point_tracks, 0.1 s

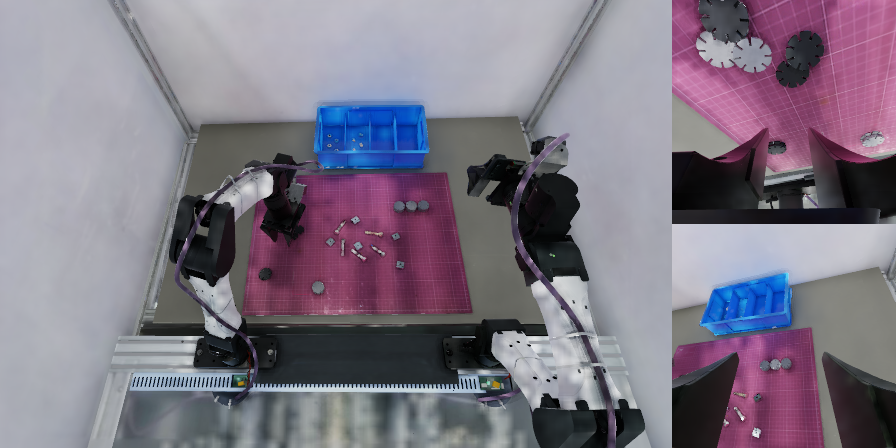R 327 -109 767, -5 -78 63, 97 10 21, 84. L -147 38 1021, 9 49 87, 94 25 -24, 38. Camera 957, -4 -48 -88
0: (512.8, 215.6, 0.692)
1: (470.1, 168.5, 0.757)
2: (514.2, 175.1, 0.778)
10: (272.7, 215.8, 0.917)
11: (292.5, 240.5, 1.014)
12: (273.7, 235.1, 1.028)

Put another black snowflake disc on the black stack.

0: (512.9, 215.5, 0.692)
1: (470.2, 168.4, 0.756)
2: (514.3, 175.0, 0.778)
10: (287.9, 202.9, 0.939)
11: (304.0, 228.9, 1.037)
12: (285.8, 222.3, 1.051)
